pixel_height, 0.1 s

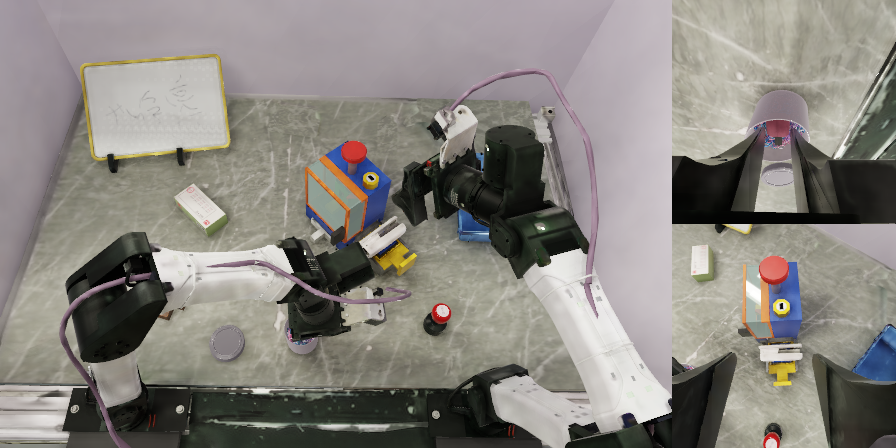R 152 648 470, -55 42 72, 80 0 61, 76. L -19 889 315, 18 98 2, 11 0 -99, 25. Camera 938, 3 86 52, 100 -4 0

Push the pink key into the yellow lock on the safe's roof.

R417183290500500500501 L307328052500500500485
